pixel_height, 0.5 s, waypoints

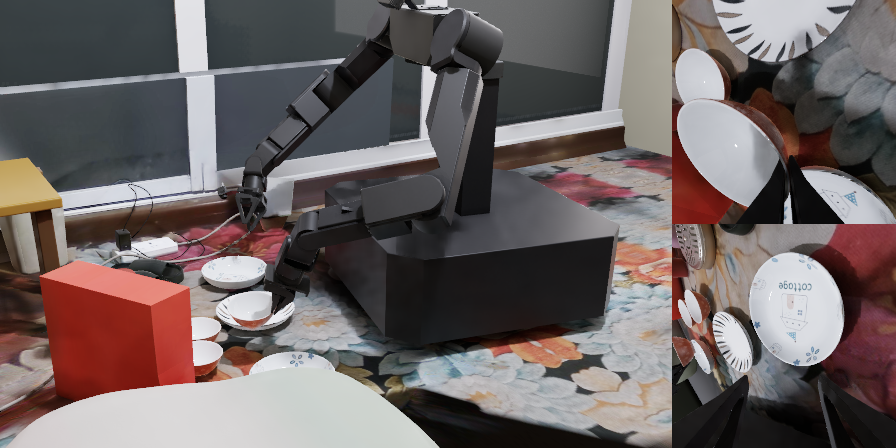R -249 749 2055, -11 79 -60, 14 61 78, 61. L -138 775 1565, -37 92 15, 93 36 9, 3. Base. Camera 895, 0 34 94, 100 0 0

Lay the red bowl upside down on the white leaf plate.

R260222208448484509501 L279274186564488488497 B500500500
